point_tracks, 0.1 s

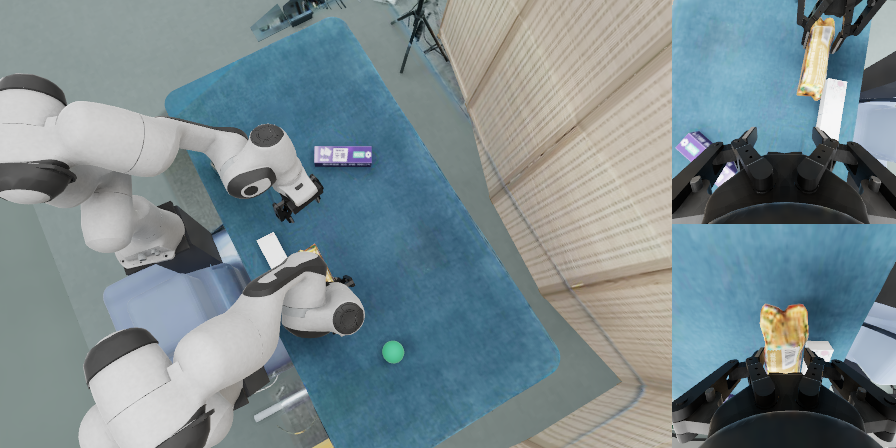R -27 180 1208, -16 -5 99, -88 47 -12, 60. L -89 -40 1188, 18 46 87, -77 62 -17, 85. Camera 1318, 0 -25 -97
0: (333.0, 296.4, 1.090)
1: (338.8, 280.3, 1.213)
2: (314.1, 294.0, 1.204)
10: (292.6, 187.0, 1.084)
11: (289.5, 221.3, 1.179)
12: (318.6, 198.3, 1.197)

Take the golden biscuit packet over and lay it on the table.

0: (339.0, 307.2, 1.093)
1: (343.9, 289.9, 1.216)
2: (319.4, 303.6, 1.206)
10: (299.3, 180.0, 1.103)
11: (296.9, 214.0, 1.200)
12: (322.8, 188.7, 1.220)
